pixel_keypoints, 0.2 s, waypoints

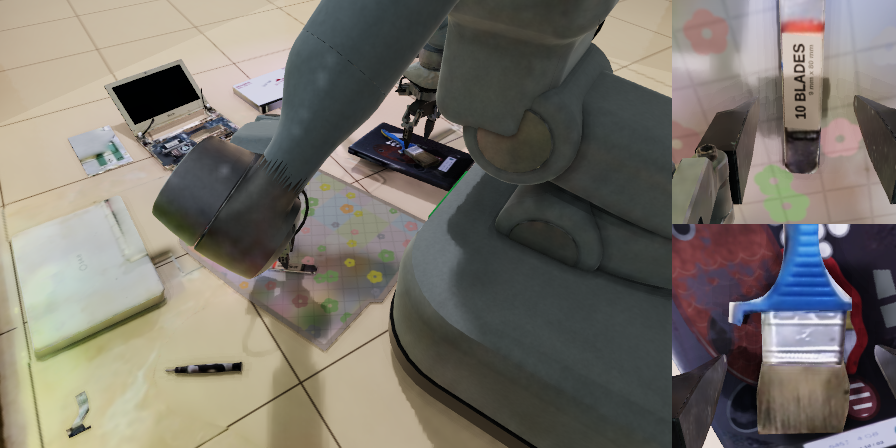R 210 -214 1151, -7 76 64, 75 -38 54, 76. L -104 70 947, 0 69 72, 14 -72 68, 47. Camera 775, 0 -70 -72

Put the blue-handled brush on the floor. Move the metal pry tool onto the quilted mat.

R589318504568389506590375502 L448494506458533507450572502
